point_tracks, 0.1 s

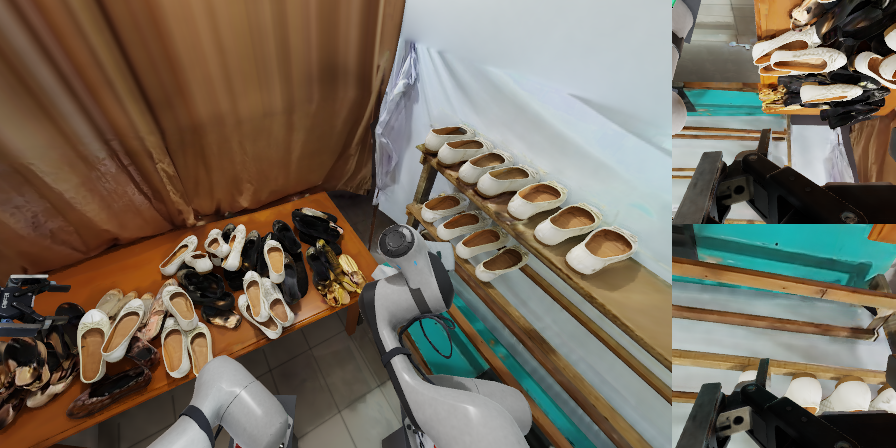R 261 144 794, 43 33 84, -62 -57 54, 88. L -639 191 655, 59 23 77, -51 -64 58, 88. Camera 1092, 3 -68 -73
0: (418.5, 265.1, 0.693)
1: (441.2, 286.4, 0.764)
2: (411.7, 261.6, 0.823)
10: (-8.9, 303.8, 0.562)
11: (70.8, 286.4, 0.686)
12: (68.4, 322.9, 0.624)

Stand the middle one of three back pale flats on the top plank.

0: (390.0, 260.0, 0.742)
1: (410.2, 278.0, 0.825)
2: (379.0, 261.3, 0.871)
10: (-8.9, 303.9, 0.562)
11: (70.8, 286.5, 0.686)
12: (68.4, 323.0, 0.624)
